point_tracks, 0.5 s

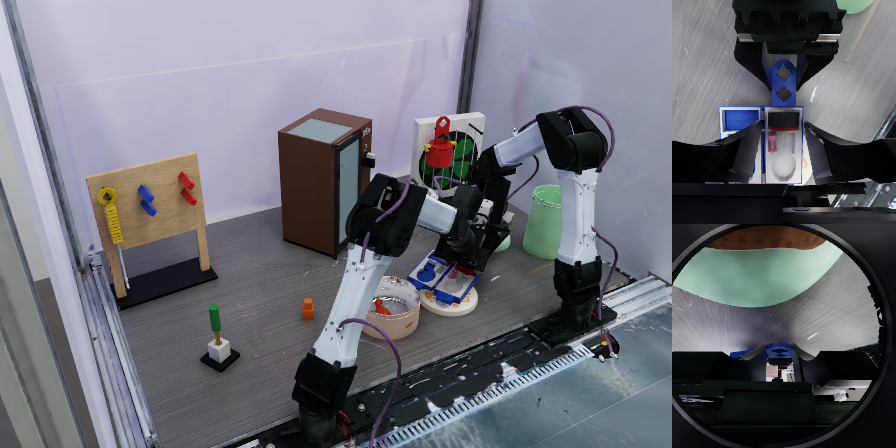R 343 83 1446, -16 94 30, 84 29 -47, 38. L 303 93 1387, 40 27 88, 84 29 -47, 65. Camera 853, 0 -85 -52
0: (487.8, 211.3, 1.410)
1: (465.2, 254.1, 1.460)
2: (487.7, 261.5, 1.432)
10: (453.7, 252.0, 1.282)
11: (482.5, 269.3, 1.367)
12: (448.5, 257.8, 1.407)

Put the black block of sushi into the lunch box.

0: (487.7, 211.2, 1.410)
1: (472.4, 256.4, 1.451)
2: (480.2, 259.0, 1.441)
10: (454.5, 250.6, 1.283)
11: (475.4, 264.7, 1.378)
12: (457.7, 258.7, 1.399)
